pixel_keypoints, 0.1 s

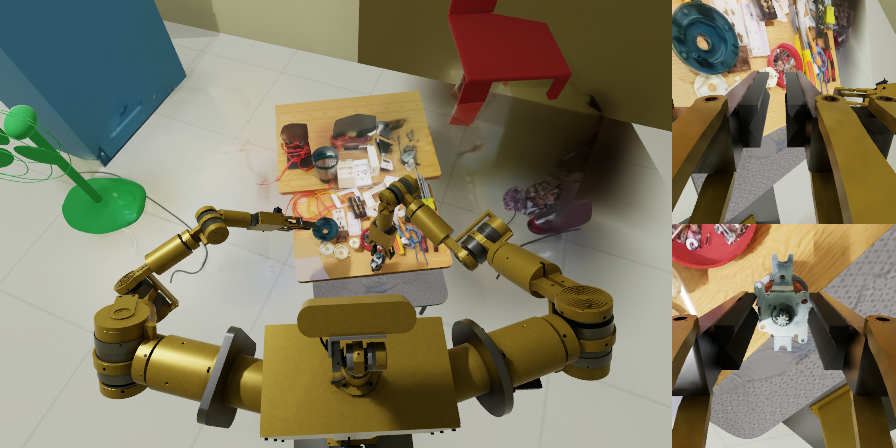R 160 119 1443, 3 50 86, 78 52 -33, 36. L -95 6 1360, 73 7 68, 68 -24 -69, 12. Camera 1404, -2 -50 -87

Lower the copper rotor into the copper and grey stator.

R545525502538544500548553503 L445500501477501498469505503
